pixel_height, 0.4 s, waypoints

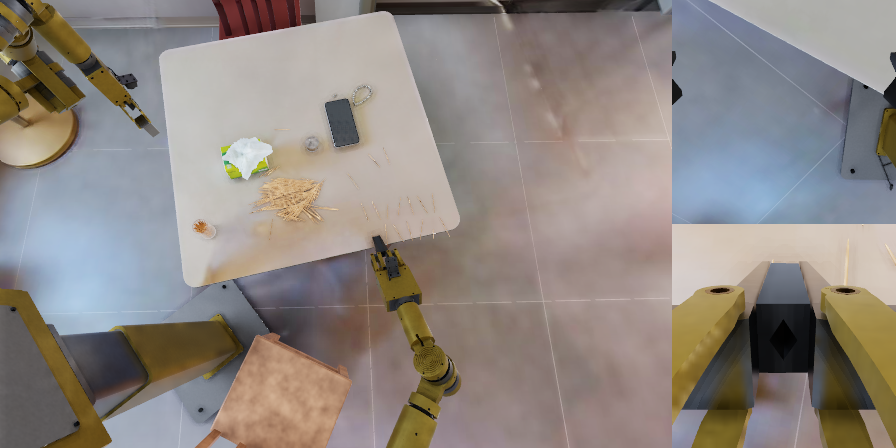R 123 933 193, -17 64 75, 98 0 22, 0. L -499 818 496, 2 100 -1, 64 -2 -77, 90. Camera 952, 1 97 25, 100 -1 0

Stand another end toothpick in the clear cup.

R378242027500499500500 L146120135500500500500
